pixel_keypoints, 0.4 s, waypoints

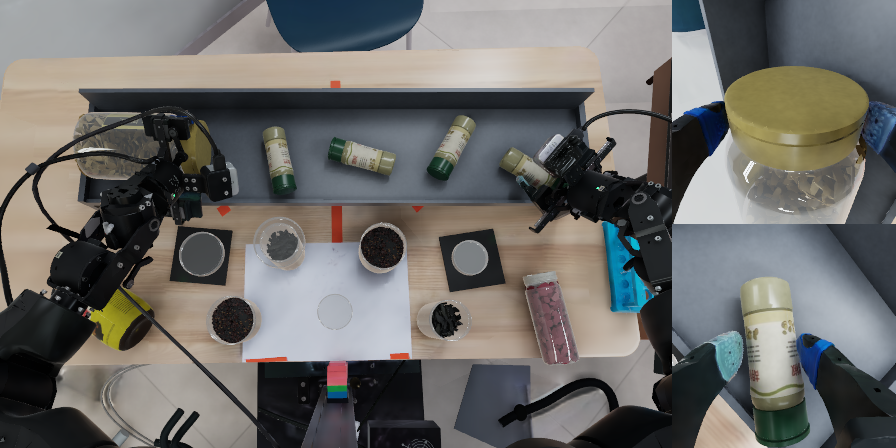R 305 -86 730, -38 -38 84, 64 -77 -6, 37. L -220 -115 715, 12 -54 83, -2 84 54, 87. Camera 848, -1 -20 -98

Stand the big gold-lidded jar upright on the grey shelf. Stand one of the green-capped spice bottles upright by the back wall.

R757448479689428490704395485 L304440469358419461340338470
